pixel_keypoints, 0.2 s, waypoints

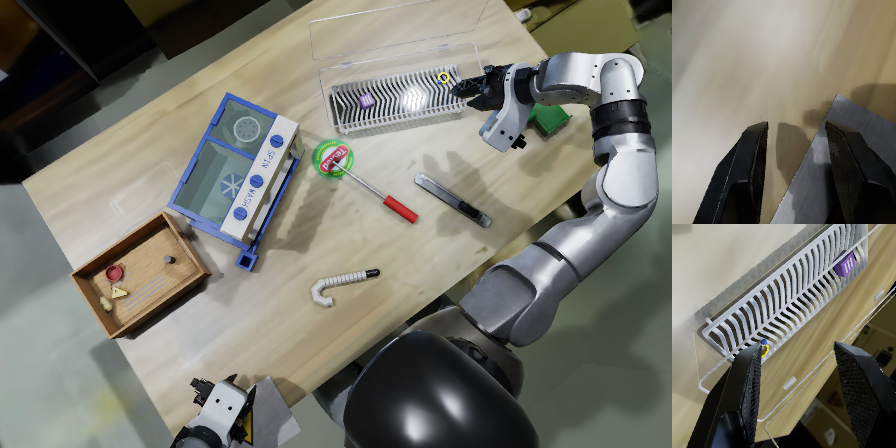R 203 -198 755, -56 -8 82, -78 -27 -56, 39. L -148 258 774, 30 -41 86, 87 48 -8, 31. Camera 835, 0 -16 -99

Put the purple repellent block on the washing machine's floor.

R681285496632319502602304502 L369827500423751500394725500
